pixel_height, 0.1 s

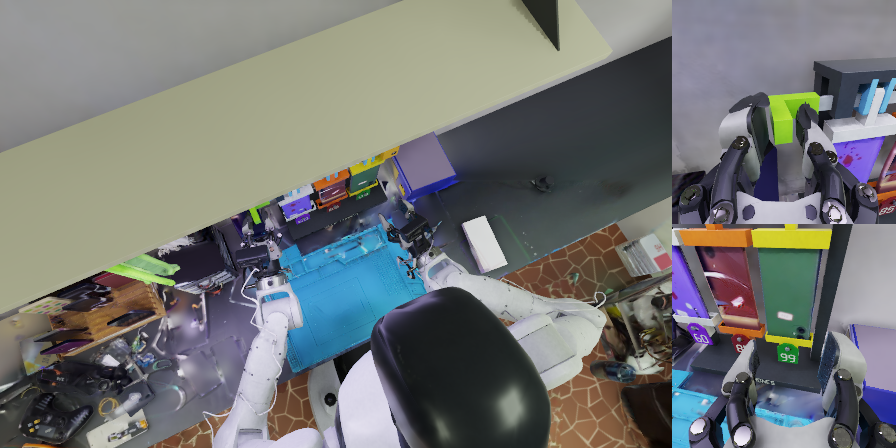R 144 1014 322, -57 -1 82, 82 0 57, 61. L -190 903 273, -23 -26 94, 97 0 23, 23. Camera 1228, 0 96 27, 100 0 0

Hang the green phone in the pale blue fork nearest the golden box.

R391210214500499499499 L256215325500500500498
